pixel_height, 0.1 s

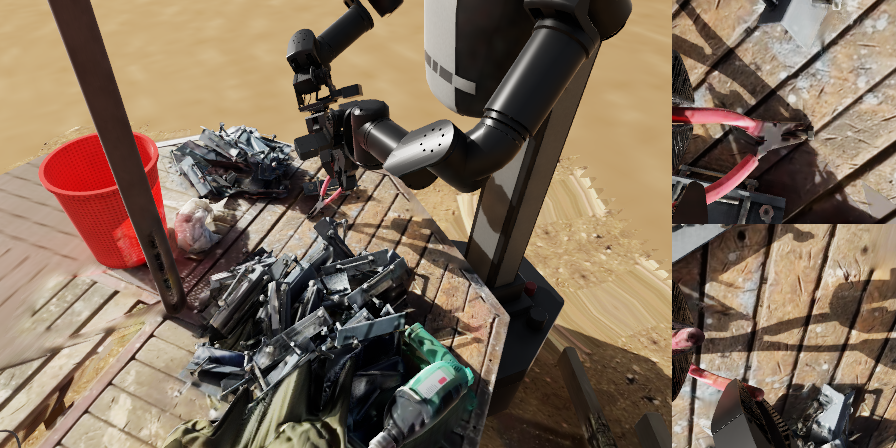R -6 785 1072, 24 78 -58, -32 -51 -80, 14. L 19 779 1007, -8 97 25, -39 -26 88, 12. Camera 892, 0 67 74, 100 0 0

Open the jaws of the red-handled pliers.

R334174109503502501486 L343185116498498498488
